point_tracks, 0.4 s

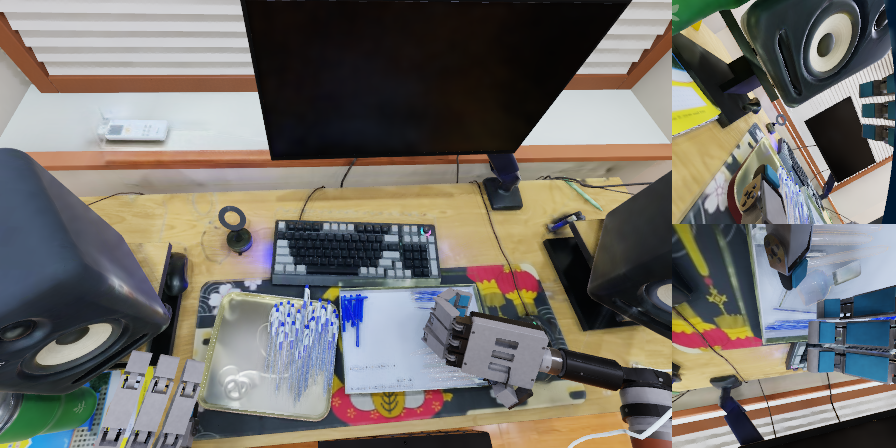R 253 215 680, 14 -21 97, 76 65 3, 16, tips -98 -65 137, -97 -108 134, -60 -105 115, -35 -120 111. L -260 283 529, -7 -63 77, 3 -78 -63, 144, tips -104 36 147, -157 205 127, -127 222 126, -95 235 127. Camera 722, 5 -49 -87
0: (471.9, 362.9, 0.564)
1: (450.6, 321.5, 0.679)
2: (463.5, 332.6, 0.680)
3: (-0.098, -0.065, 0.137)
4: (-0.097, -0.108, 0.134)
5: (-0.060, -0.105, 0.115)
6: (-0.035, -0.120, 0.111)
10: (148.2, 492.1, 0.436)
11: (160.1, 373.9, 0.477)
12: (189.1, 418.5, 0.581)
13: (-0.104, 0.036, 0.147)
14: (-0.157, 0.205, 0.127)
15: (-0.127, 0.222, 0.126)
16: (-0.095, 0.235, 0.127)

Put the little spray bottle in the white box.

0: (470.2, 363.1, 0.568)
1: (450.3, 321.6, 0.683)
2: (462.6, 332.0, 0.683)
3: (-0.099, -0.065, 0.137)
4: (-0.097, -0.108, 0.133)
5: (-0.059, -0.104, 0.115)
6: (-0.034, -0.120, 0.111)
10: (148.2, 492.1, 0.436)
11: (160.1, 373.9, 0.477)
12: (189.1, 418.6, 0.581)
